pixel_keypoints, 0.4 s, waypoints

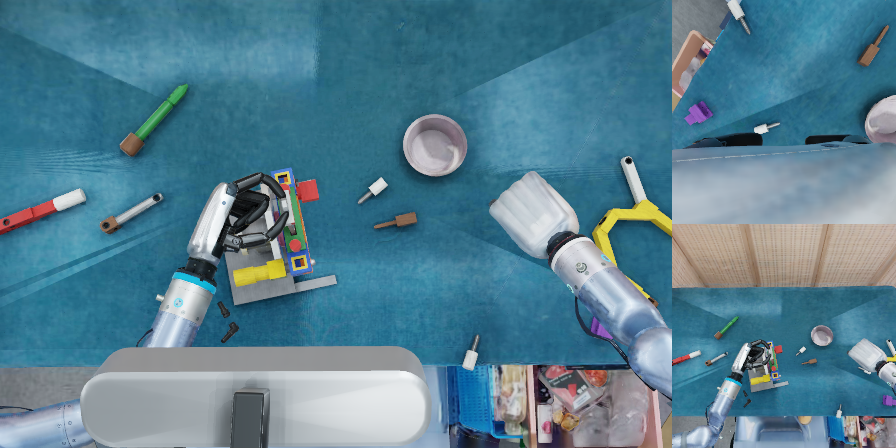R 262 4 934, 6 29 96, -66 -71 25, 36, tips -17 92 118, -34 117 143, -35 76 91, -47 74 74, -61 70 60. L -67 -25 877, 97 -22 -7, -21 -97 15, 17, tips 7 96 113, 29 108 143, 31 83 91, 43 84 73, 56 79 58. Camera 1152, 0 -16 -99

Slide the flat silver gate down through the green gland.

R704464500699527499669482501t500500499 L367504514450465513453486516t500500500i500499500
